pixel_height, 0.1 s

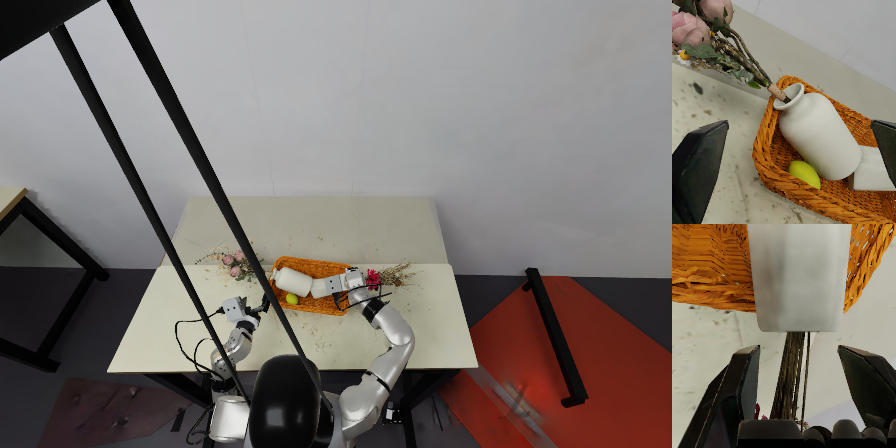R 82 880 497, 8 87 49, -22 -46 86, 47. L -220 839 416, 7 23 97, 88 -47 5, 81. Camera 1014, 2 76 64, 100 -2 0

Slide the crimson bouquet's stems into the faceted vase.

R354281139499500501501 L256296175500499501501
